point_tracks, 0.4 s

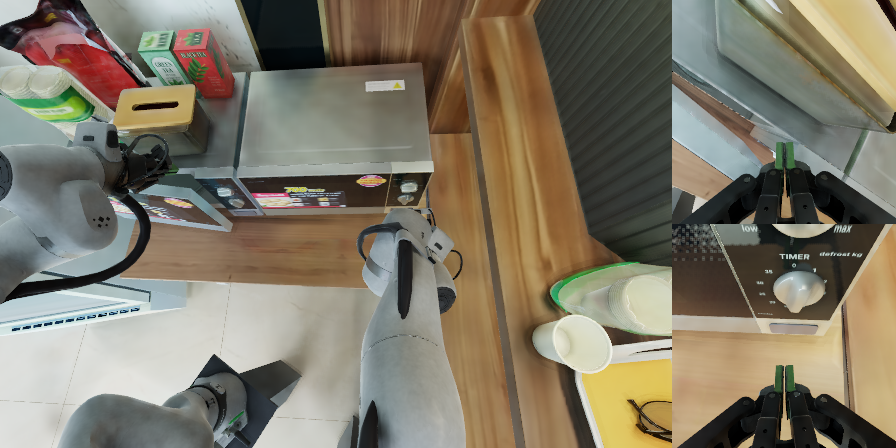R 191 14 886, 0 -38 92, 99 -10 -4, 1. L -397 -132 738, 17 -20 96, 71 -65 -26, 0. Camera 956, -8 -33 -94
0: (412.0, 247.8, 0.775)
1: (398.8, 229.1, 0.886)
2: (406.0, 228.5, 0.886)
10: (129.5, 170.5, 0.622)
11: (172.9, 165.9, 0.736)
12: (168.2, 171.8, 0.741)

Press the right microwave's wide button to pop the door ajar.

0: (410.7, 238.9, 0.834)
1: (398.2, 218.1, 0.938)
2: (405.1, 217.3, 0.938)
